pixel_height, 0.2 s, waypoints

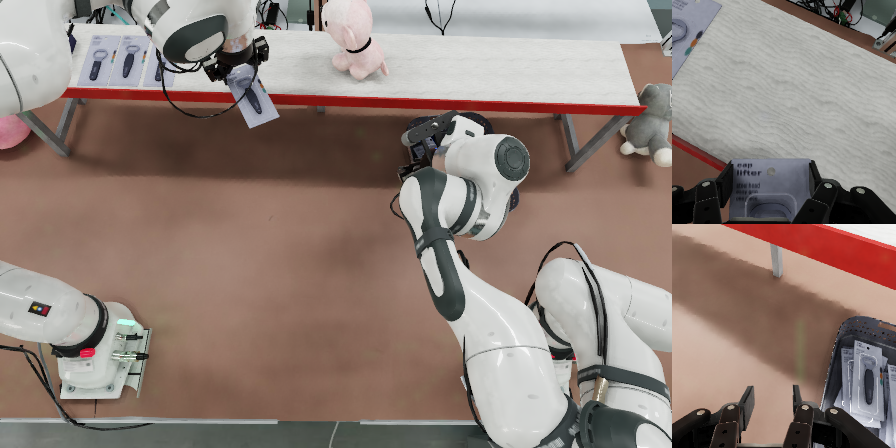R 192 846 511, -27 84 47, 87 -1 50, 40. L -203 737 683, -11 95 30, 90 -4 44, 68. Camera 1075, 2 92 40, 100 -2 0

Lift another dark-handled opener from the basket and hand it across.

R420165212500505497499 L235069339499510501460
